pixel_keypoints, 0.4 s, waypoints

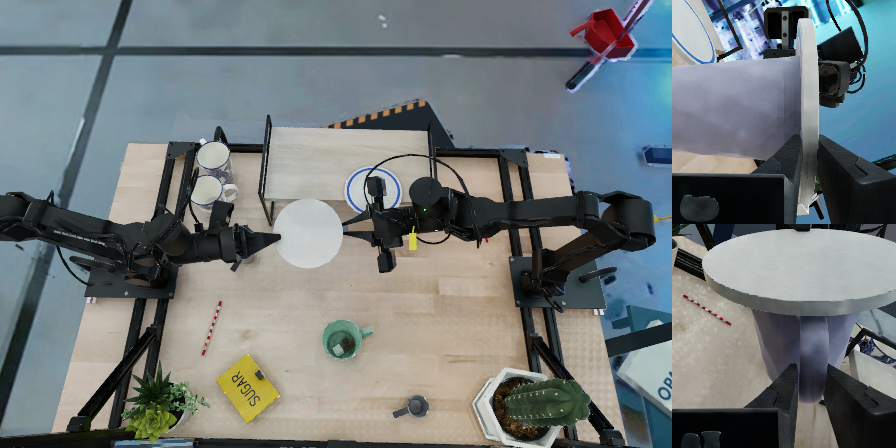R 21 9 861, -95 13 29, -14 -99 -2, 12. L -117 27 815, 99 -13 6, 6 1 -100, 7. Camera 1026, 0 -40 -92

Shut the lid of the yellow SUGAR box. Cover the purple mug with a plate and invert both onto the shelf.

R569498504510494500510483486 L377534497440525505439515491
